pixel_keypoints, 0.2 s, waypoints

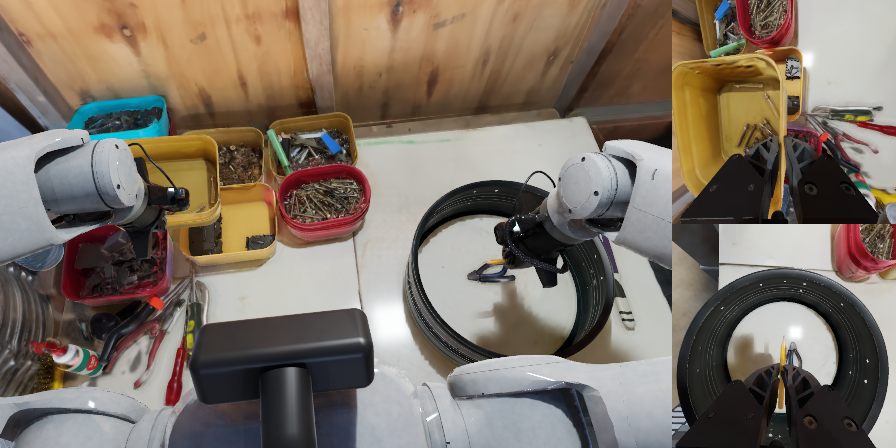R 296 59 757, -16 42 90, -7 -91 41, 6. L -290 -8 744, -3 17 98, 12 98 -17, 2. Camera 888, 0 -46 -89

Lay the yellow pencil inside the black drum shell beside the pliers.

R735538539694583536692567532 L345482553367511545366497544
